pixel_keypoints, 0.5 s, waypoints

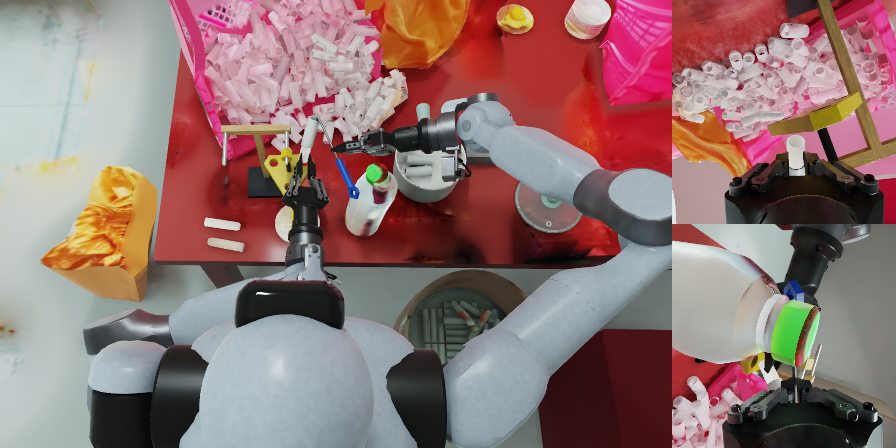R -1 -148 1100, -95 10 29, -29 -5 -96, 4. L -65 -141 1152, -3 -90 43, -94 -11 -31, 16. Camera 1208, 1 -36 -93

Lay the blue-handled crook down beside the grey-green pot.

R554371476499391485495388491 L469476499465398502474401497
